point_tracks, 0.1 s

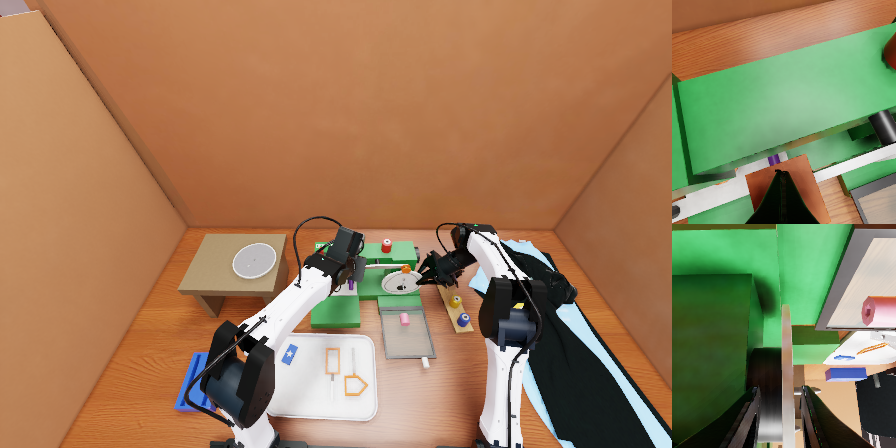R 262 175 845, -68 53 51, 1 70 -71, 24. L 48 119 794, 25 7 96, 94 21 -26, 0. Camera 863, -3 -70 -71
0: (453.0, 262.0, 0.784)
1: (417.2, 273.4, 0.861)
2: (420.4, 285.2, 0.829)
10: (342.8, 267.2, 0.678)
11: (355.3, 264.7, 0.792)
12: (348.8, 263.0, 0.797)

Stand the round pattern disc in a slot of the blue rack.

0: (453.6, 262.0, 0.775)
1: (417.4, 273.5, 0.851)
2: (420.2, 284.5, 0.823)
10: (342.6, 270.5, 0.685)
11: (354.5, 268.9, 0.798)
12: (348.1, 267.2, 0.803)
